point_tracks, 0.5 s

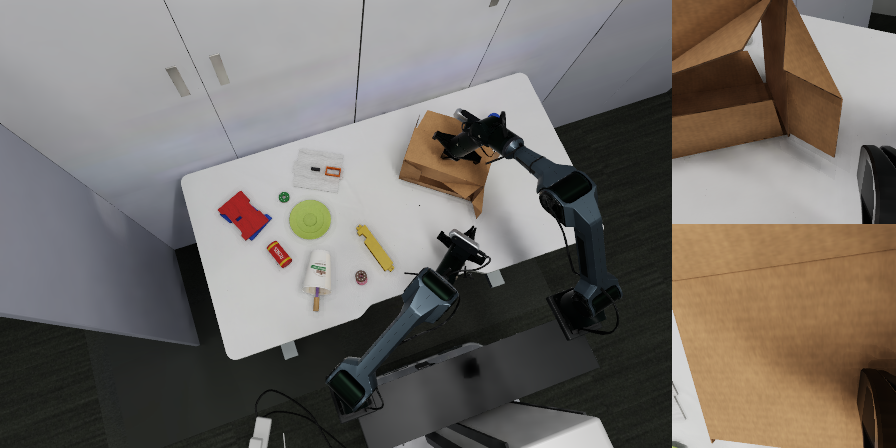R 312 -199 1408, -25 14 96, 87 47 16, 0. L 391 19 1423, 54 -69 48, 83 54 -16, 0. Camera 1455, 0 -28 -96
0: (466.4, 142.1, 1.293)
1: (442.4, 152.7, 1.407)
2: (448.2, 156.2, 1.410)
10: (453.8, 260.8, 1.365)
11: (474.4, 232.5, 1.421)
12: (468.4, 228.8, 1.424)

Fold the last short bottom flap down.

0: (465.9, 144.9, 1.299)
1: (442.6, 156.7, 1.412)
2: (448.5, 160.1, 1.415)
10: (469.0, 254.7, 1.399)
11: (487.7, 226.1, 1.454)
12: (481.7, 222.7, 1.457)
